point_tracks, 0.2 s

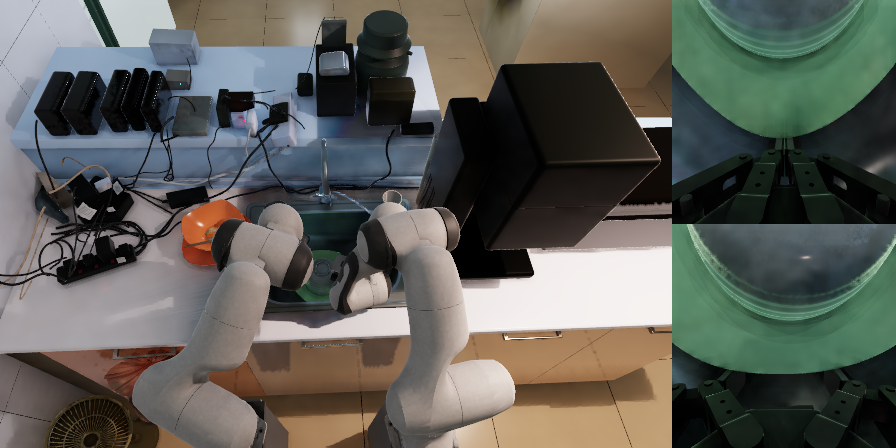R 55 239 1484, -11 47 88, 39 -79 47, 72. L -175 133 1529, 3 56 83, -48 74 -48, 1. Camera 1400, 1 -53 -85
0: (356.3, 278.5, 1.379)
1: (346.5, 301.6, 1.462)
2: (355.9, 279.4, 1.506)
10: (284.4, 243.0, 1.430)
11: (287.3, 262.1, 1.524)
12: (290.3, 257.6, 1.535)

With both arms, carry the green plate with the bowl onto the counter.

0: (349.9, 274.5, 1.378)
1: (339.7, 296.4, 1.465)
2: (348.9, 274.9, 1.505)
10: (291.1, 245.4, 1.427)
11: (294.6, 265.0, 1.519)
12: (297.4, 260.8, 1.529)
